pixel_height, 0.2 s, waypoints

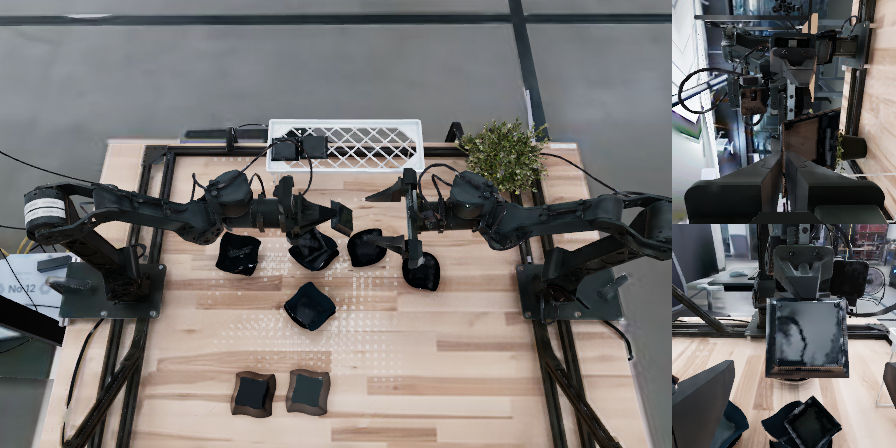R 69 828 384, -99 10 0, 0 -1 100, 79. L -9 809 386, 100 0 1, 0 100 0, 2. Camera 1049, 0 91 41, 100 0 0

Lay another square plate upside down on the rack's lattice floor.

R364218219500499502501 L331214240500500500498
